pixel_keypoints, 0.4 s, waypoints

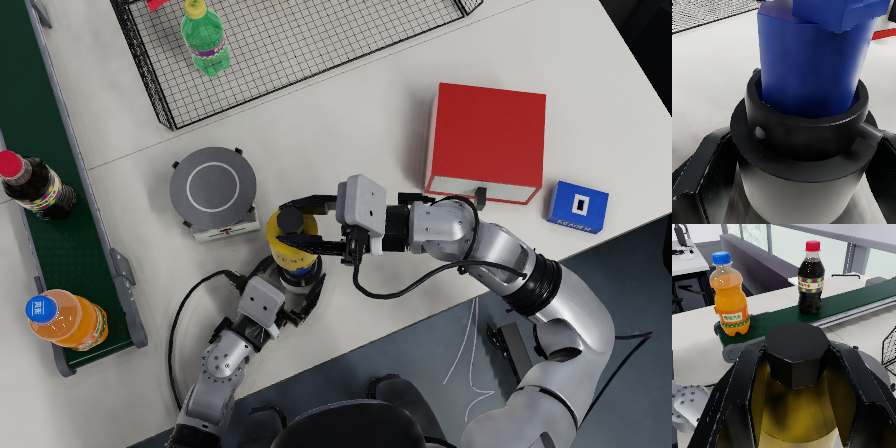R -52 -1 738, -99 -5 12, 8 -95 30, 30. L -48 59 938, 56 -72 41, 83 54 -16, 62. Camera 941, 0 -29 -96

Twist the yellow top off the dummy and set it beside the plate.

R568443519458436516461412504 L427678497478571505451555496
